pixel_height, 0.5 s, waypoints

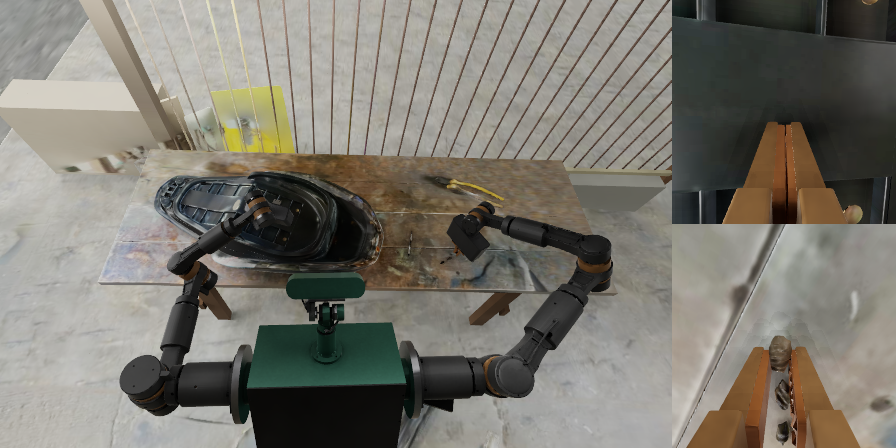R 474 1173 621, 0 100 0, 49 1 -87, 8. L -182 1085 695, 10 94 33, 96 0 -27, 0. Camera 1196, 2 85 53, 100 -2 0

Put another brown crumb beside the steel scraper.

R457252024500500500514 L277220111499499500500
